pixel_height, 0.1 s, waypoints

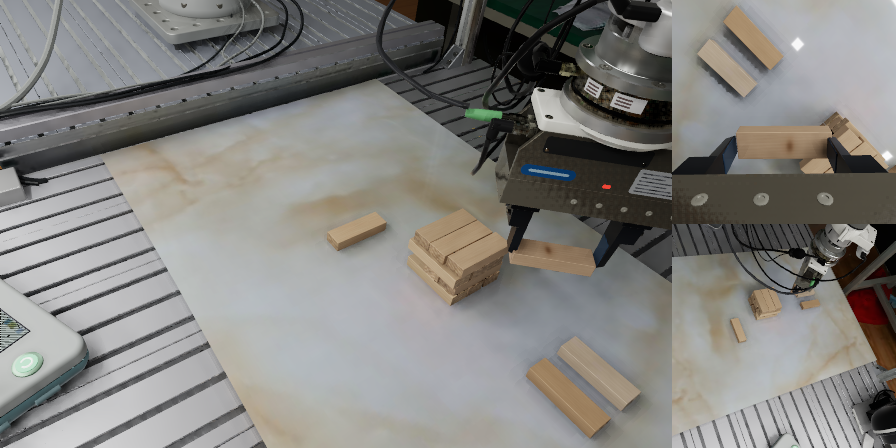R 225 329 345, 0 100 1, -98 0 18, 74. Camera 443, 4 67 74, 100 -6 0

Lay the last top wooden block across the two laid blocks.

R585319079500444500495
